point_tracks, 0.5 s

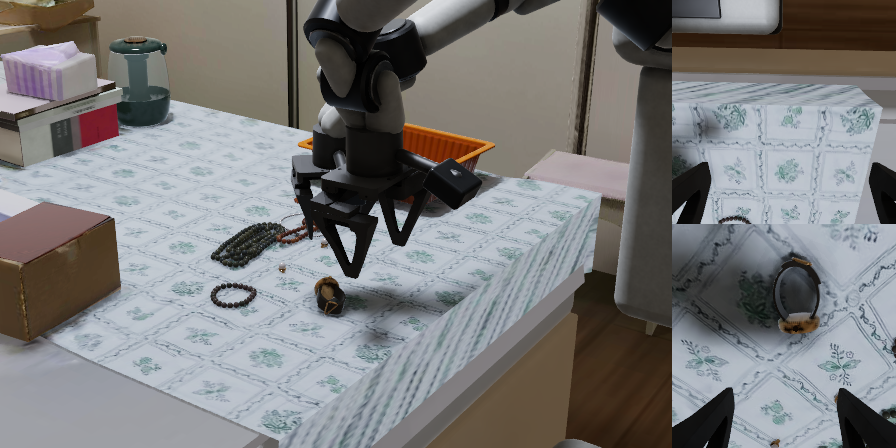R -3 6 1329, -2 92 39, -99 5 -15, 57. L 41 27 1066, 3 92 39, -56 33 -76, 89. Camera 616, 0 -92 -39
0: (335.4, 139.4, 1.282)
1: (363.7, 227.2, 1.335)
2: (304.1, 230.2, 1.323)
10: (374.5, 139.1, 1.020)
11: (346.4, 269.9, 1.025)
12: (402.9, 232.5, 1.108)

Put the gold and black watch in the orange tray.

0: (331.9, 160.6, 1.261)
1: (361.3, 247.8, 1.316)
2: (301.2, 253.2, 1.300)
10: (374.4, 139.3, 1.020)
11: (346.6, 270.1, 1.025)
12: (402.8, 232.7, 1.108)
